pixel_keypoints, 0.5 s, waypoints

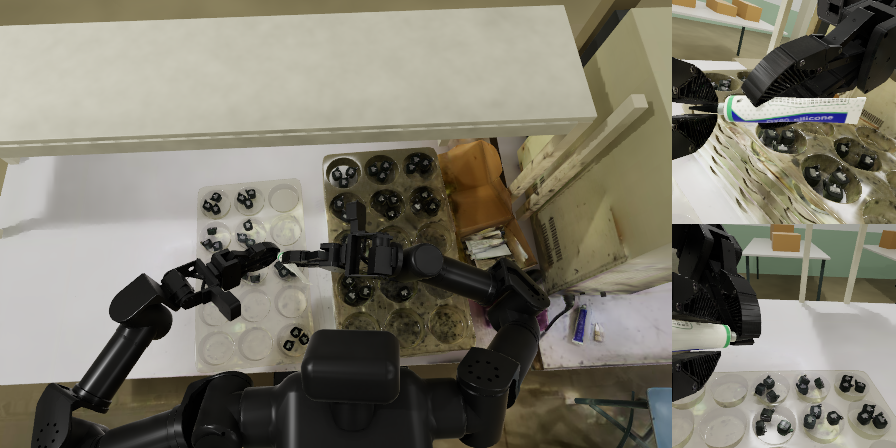R -113 87 1082, -85 7 52, 52 26 81, 25. L -158 68 1110, 76 -31 57, -13 79 59, 8. Camera 1406, 0 -35 -94

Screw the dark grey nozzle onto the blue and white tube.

R498555515453553512457558493 L399586530439546502438540503
